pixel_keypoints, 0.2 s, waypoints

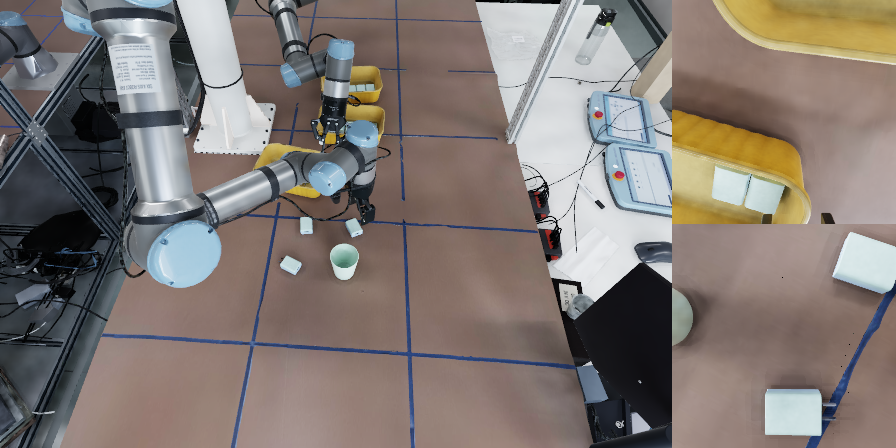R 66 -32 1184, 1 57 82, -39 -75 53, 78. L -21 -239 1294, -12 88 46, 99 9 8, 36. Camera 1017, -1 -57 -82

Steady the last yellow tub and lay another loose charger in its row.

R524444500529502500515466500 L501341476500401466486395473
